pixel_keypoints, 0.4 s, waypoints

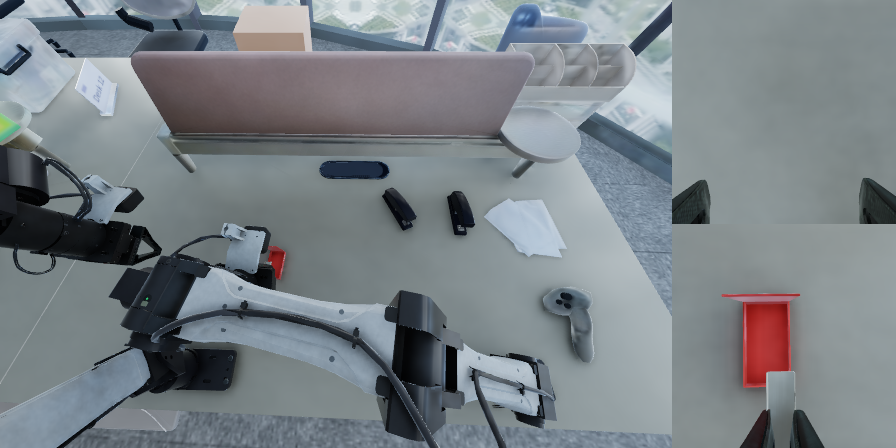R -148 100 463, 10 -4 99, 99 7 -9, 11. L -388 47 442, 4 27 96, 99 9 -7, 70. Camera 554, -1 -45 -89

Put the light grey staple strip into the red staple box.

R389605495418573495427574498 L229515500325540499280533500
